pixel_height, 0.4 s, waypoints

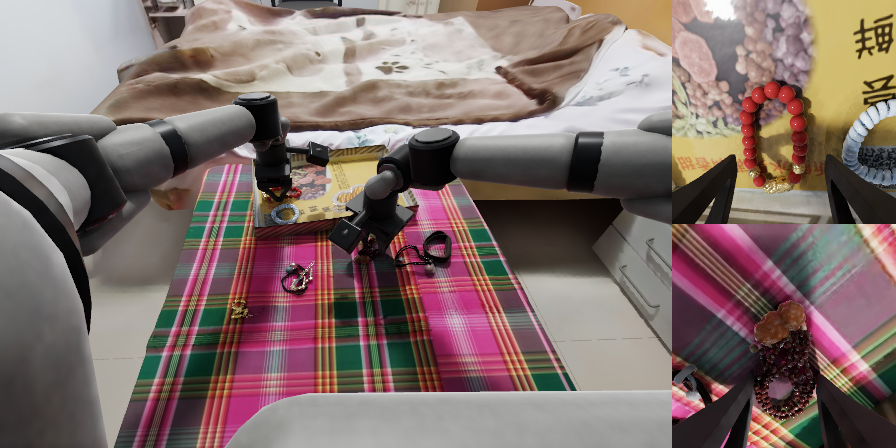R 75 475 421, 0 100 0, -75 0 66, 40. L -123 455 563, -1 99 16, 9 16 -98, 55. Base. Camera 489, 0 71 70, 100 0 0

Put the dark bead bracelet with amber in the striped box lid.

R377227049500500500460 L270200064503503500501 B500500500
